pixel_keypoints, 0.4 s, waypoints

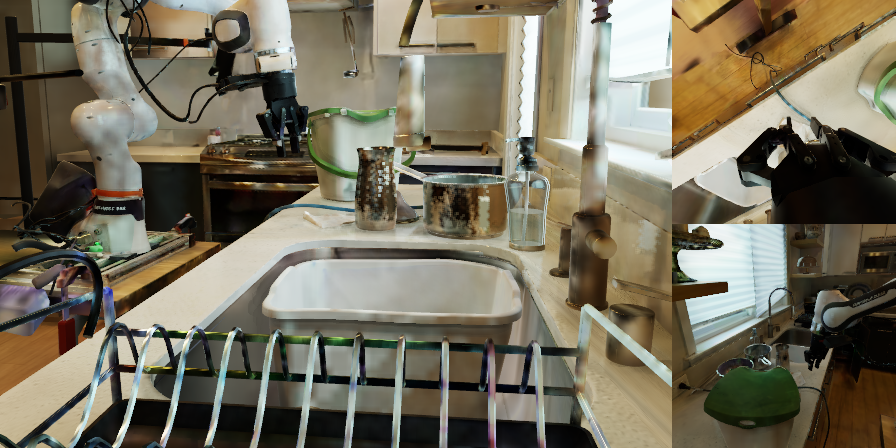R -106 -163 1432, 12 97 23, 65 -25 71, 36. Camera 252, 0 -98 -19

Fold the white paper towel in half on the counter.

R480385444470471450492469435
